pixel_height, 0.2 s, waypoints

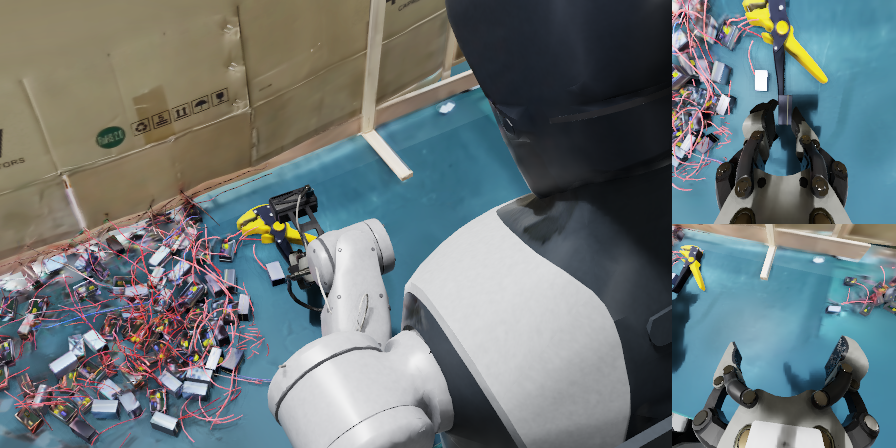R 358 1001 922, -56 60 58, 72 1 69, 121. L -39 1092 787, -24 82 52, 91 0 42, 17. Camera 1171, 0 78 62, 100 0 0

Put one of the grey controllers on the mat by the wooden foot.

L330254083500513500483
